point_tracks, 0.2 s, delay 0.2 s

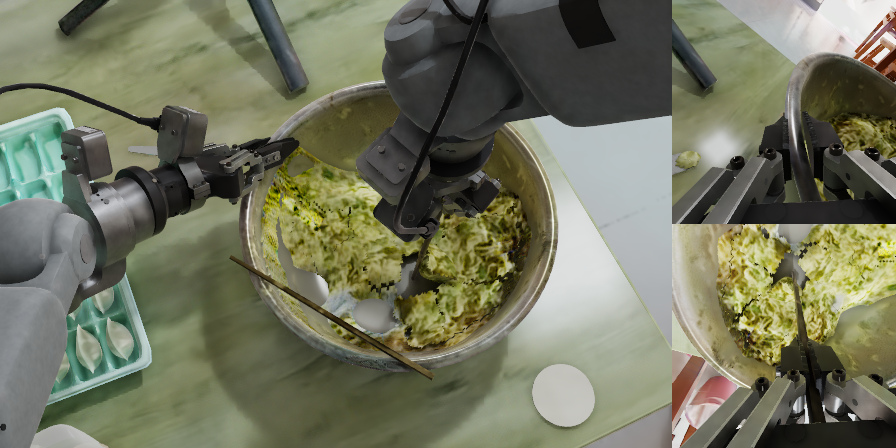R 104 -18 984, 9 27 96, -75 -62 24, 6. L -52 -83 1084, 72 -34 60, 69 23 -69, 11. Camera 1065, 0 -41 -91
0: (448.1, 164.1, 0.869)
1: (456.5, 213.6, 0.981)
2: (435.1, 196.6, 0.988)
10: (193.8, 180.8, 1.012)
11: (295.7, 147.2, 1.073)
12: (276.4, 141.8, 1.094)

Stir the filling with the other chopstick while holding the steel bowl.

0: (432.5, 138.8, 0.885)
1: (439.1, 180.0, 1.000)
2: (423.3, 166.9, 1.004)
10: (193.7, 181.0, 1.012)
11: (292.1, 146.3, 1.077)
12: (279.6, 142.9, 1.091)
